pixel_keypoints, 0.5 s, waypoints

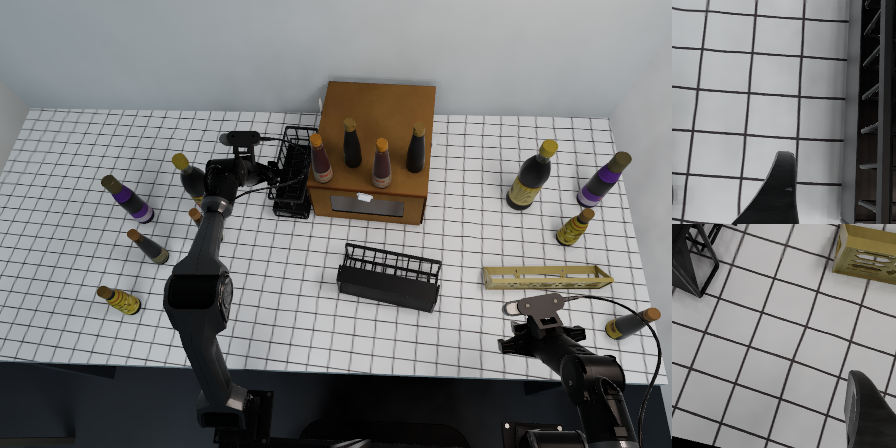R 354 193 818, -1 -8 100, 98 -18 -1, 24. L -188 -125 1057, 12 -11 99, 99 2 -11, 69. Camera 1029, -10 -43 -90

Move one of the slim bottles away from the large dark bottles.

R718687500674655500699649500 L343520392378492410336510397
